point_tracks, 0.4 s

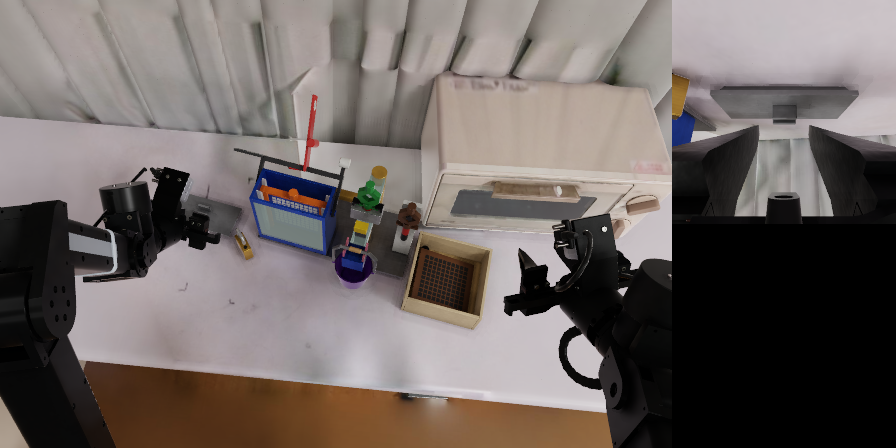R 261 38 633, -19 -50 85, -98 18 -11, 48. L -256 -13 891, 21 -25 95, -96 -26 14, 42. Camera 822, 0 -48 -87
0: (601.7, 315.8, 0.531)
1: (566.3, 249.0, 0.636)
2: (516.5, 259.0, 0.629)
10: (155.5, 235.0, 0.778)
11: (176.8, 212.4, 0.895)
12: (208.5, 221.3, 0.887)

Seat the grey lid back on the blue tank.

0: (601.9, 315.8, 0.531)
1: (566.6, 248.9, 0.637)
2: (516.4, 259.0, 0.629)
10: (167.3, 230.3, 0.809)
11: (186.0, 209.2, 0.927)
12: (216.9, 217.7, 0.918)
